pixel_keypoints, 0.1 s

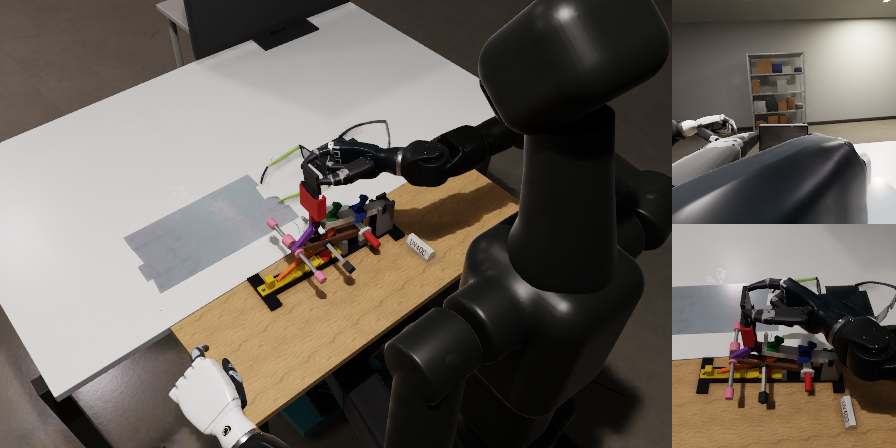R -43 -91 1162, -80 29 -52, -58 -56 59, 47, tips -31 77 171, -33 142 178, -33 99 117, -52 101 114, -69 103 109. L -192 209 1017, -13 -31 94, -73 -62 -30, 28, tips -7 87 173, -7 136 185, 6 98 122, 25 101 123, 44 103 122. Camera 1054, 0 -68 -74

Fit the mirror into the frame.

R527409505481435515474426491t500500500i500499500m500500500 L377759500367682499393709501t500500500i500500500
